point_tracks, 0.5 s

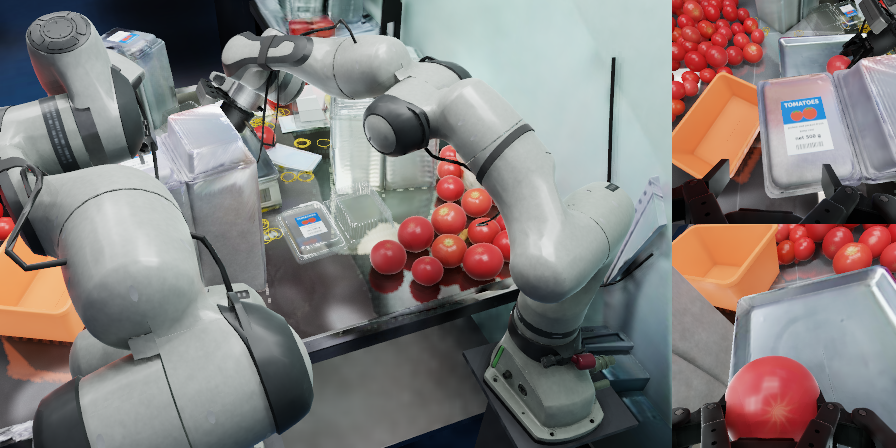R -312 -139 1445, -58 78 25, -29 -48 83, 68. L -366 -99 1020, -15 33 93, 96 -20 22, 88. Camera 1007, 0 -74 -68
0: (229.8, 122.4, 1.415)
1: (204.5, 172.3, 1.409)
2: (200.5, 157.0, 1.482)
10: (98.6, 129.9, 0.908)
11: (147.5, 158.5, 1.032)
12: (79.6, 169.9, 1.008)

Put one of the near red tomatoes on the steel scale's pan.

0: (229.1, 126.4, 1.420)
1: (204.5, 178.1, 1.407)
2: (199.6, 158.9, 1.496)
